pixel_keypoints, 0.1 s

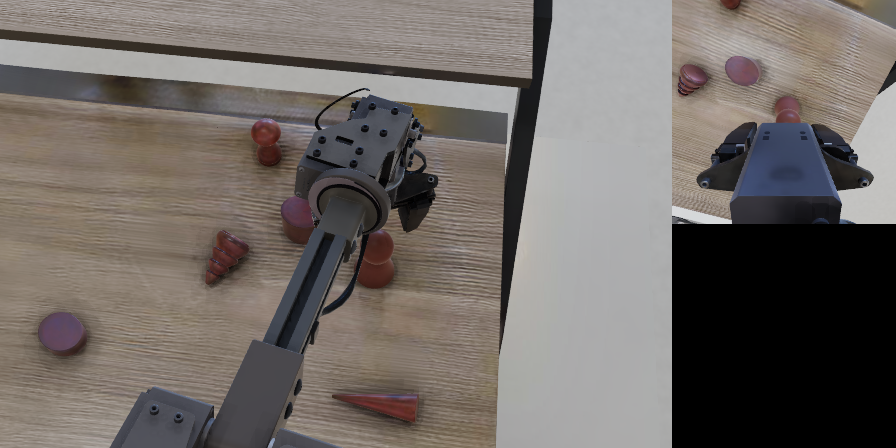R 30 -2 708, 0 40 92, 97 -21 9, 51. Camera 745, 0 -43 -90

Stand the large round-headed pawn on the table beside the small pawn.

R541401507494513505575489505
